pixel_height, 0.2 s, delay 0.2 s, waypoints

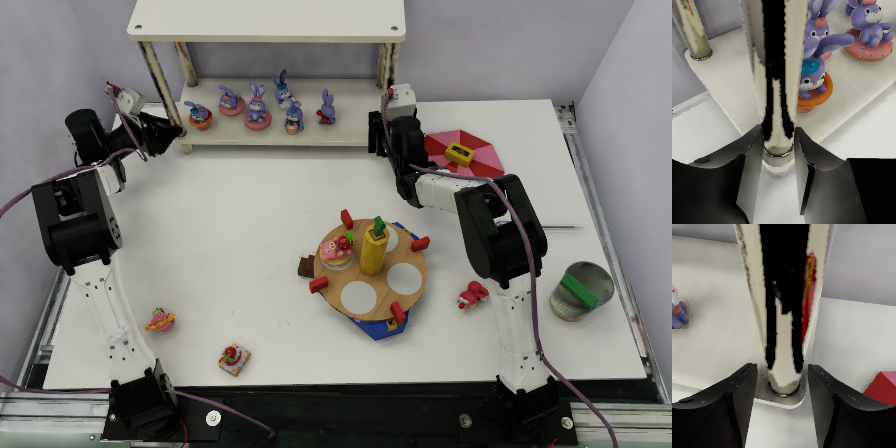R 99 849 775, -18 22 96, 98 0 18, 41. L -371 844 782, 65 8 75, 76 -2 -65, 25. Camera 942, -1 85 53, 100 1 0

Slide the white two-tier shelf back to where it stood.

R386132093501500500470 L171129098501499501487
